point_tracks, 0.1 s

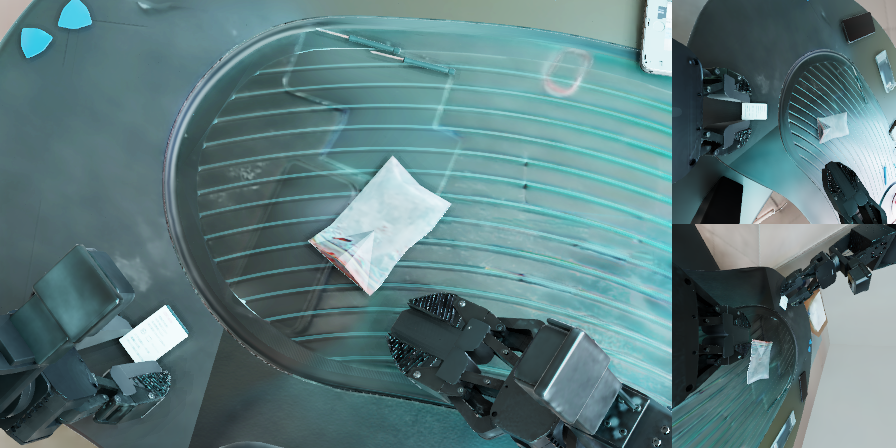R 62 85 800, -70 -31 65, 54 -81 20, 0. L -171 106 829, 35 -2 93, 61 76 -22, 34. Camera 838, -2 -26 -97
0: (533.0, 389.3, 0.722)
1: (404.9, 338.6, 0.798)
2: (417.9, 318.1, 0.802)
10: (44.2, 371.0, 0.717)
11: (152.1, 373.9, 0.823)
12: (116.1, 324.0, 0.835)

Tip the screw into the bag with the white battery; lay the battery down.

0: (492.3, 356.2, 0.725)
1: (367.2, 310.4, 0.800)
2: (379.9, 289.9, 0.804)
10: (43.9, 370.6, 0.717)
11: (156.8, 380.4, 0.821)
12: (111.0, 317.0, 0.836)
